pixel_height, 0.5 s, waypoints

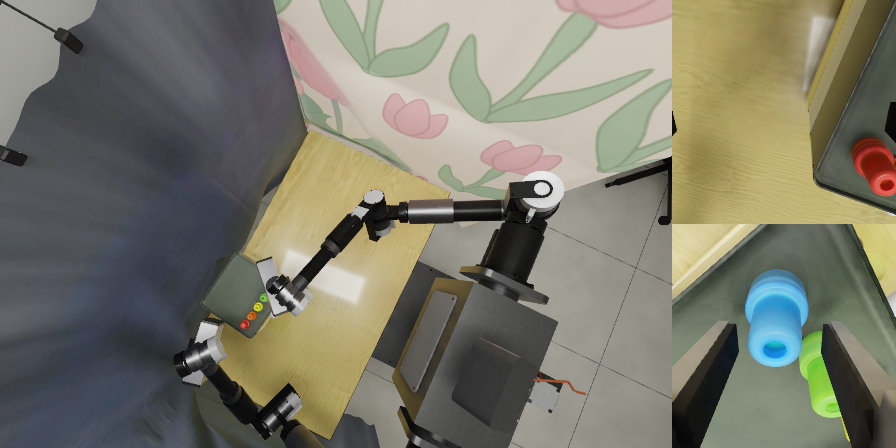R -201 1109 -65, -23 97 -8, 34 0 -94, 32. L -345 1065 -221, -9 99 -6, 24 9 97, 81. Camera 1359, 0 99 12, 100 0 0

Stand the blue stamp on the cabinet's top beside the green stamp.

R279282271500501500499 L216343294500500500501
